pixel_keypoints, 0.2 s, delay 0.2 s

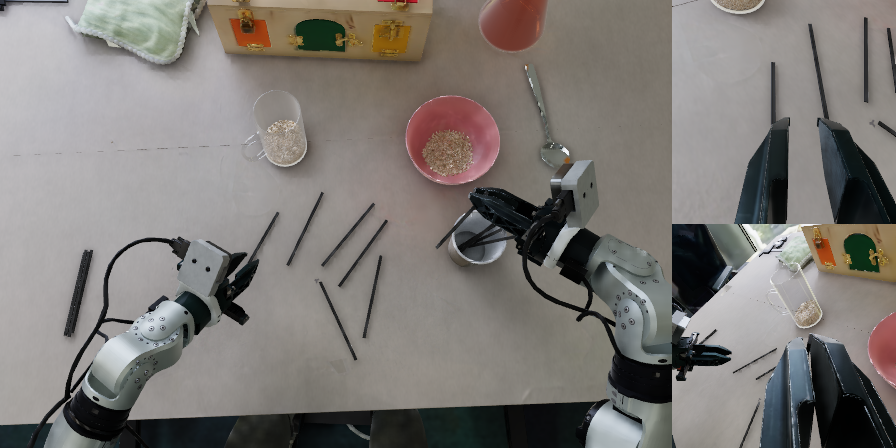R 163 -29 670, -79 -49 37, 60 -51 62, 2. L -120 51 806, 50 -49 71, 85 45 -28, 16. Camera 860, -1 -23 -97

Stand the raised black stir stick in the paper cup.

R770551493669465499677452493 L354627522421561526397540524
